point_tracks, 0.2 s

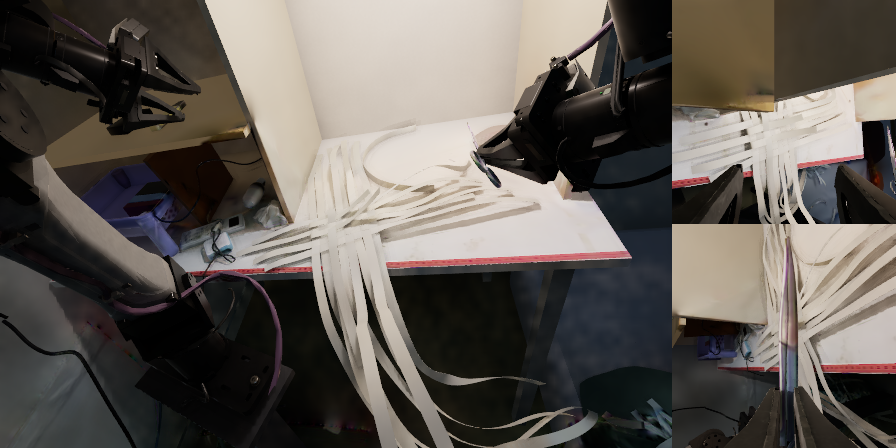R 176 -81 394, -43 4 90, 74 59 32, 7. L -215 -171 483, 71 10 70, 64 -50 -59, 50. Camera 422, -23 -74 -63
0: (611.8, 119.9, 0.285)
1: (483.6, 144.9, 0.389)
2: (498.0, 160.7, 0.398)
10: (76.5, 65.9, 0.400)
11: (192.4, 83.3, 0.462)
12: (173.3, 118.4, 0.503)

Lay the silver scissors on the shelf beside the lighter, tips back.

0: (603.6, 82.1, 0.277)
1: (469.1, 98.4, 0.372)
2: (476.4, 113.3, 0.381)
10: (97.9, 74.1, 0.389)
11: (214.5, 72.5, 0.434)
12: (201.9, 119.9, 0.482)
